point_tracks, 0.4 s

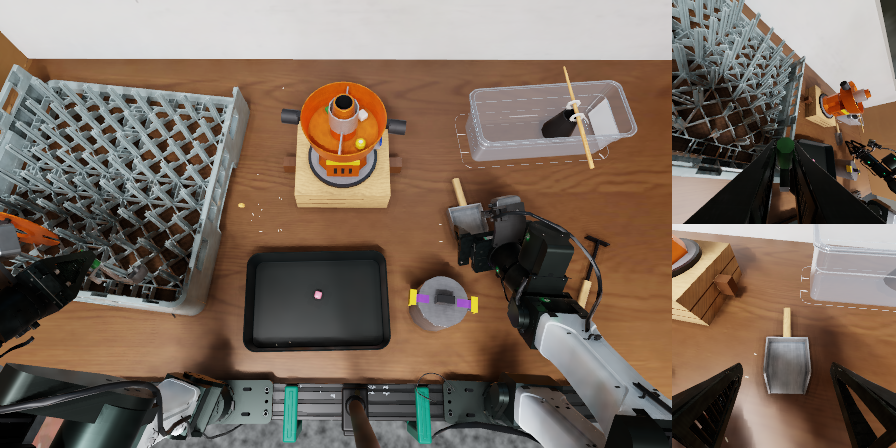R 276 5 760, -15 -52 84, 98 -18 6, 89. L -373 52 592, 37 -53 76, 77 -29 -57, 14. Camera 789, 0 -33 -94
0: (513.4, 265.0, 0.659)
1: (453.0, 232.1, 0.757)
2: (507.9, 221.6, 0.763)
10: (3.7, 316.1, 0.500)
11: (89.8, 256.5, 0.582)
12: (80.5, 261.9, 0.602)

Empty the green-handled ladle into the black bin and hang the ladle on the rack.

0: (513.5, 265.0, 0.659)
1: (452.9, 232.1, 0.756)
2: (508.1, 221.6, 0.763)
10: (-31.9, 321.4, 0.497)
11: (49.8, 255.3, 0.580)
12: (42.1, 256.6, 0.589)
